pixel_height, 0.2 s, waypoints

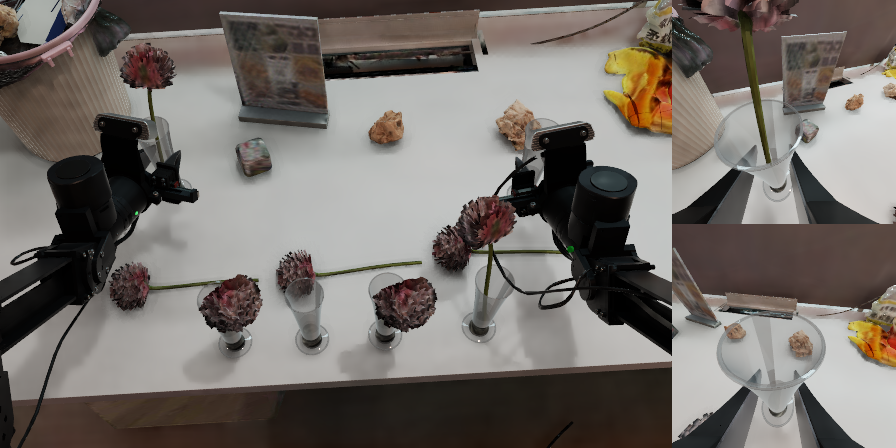R 239 718 548, -18 32 93, 98 0 19, 35. L -269 712 572, 27 32 91, 96 -1 -28, 36. Camera 849, -3 84 54, 100 4 0

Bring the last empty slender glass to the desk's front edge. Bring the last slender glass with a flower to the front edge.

R534158139502500500489 L163151146503500500489
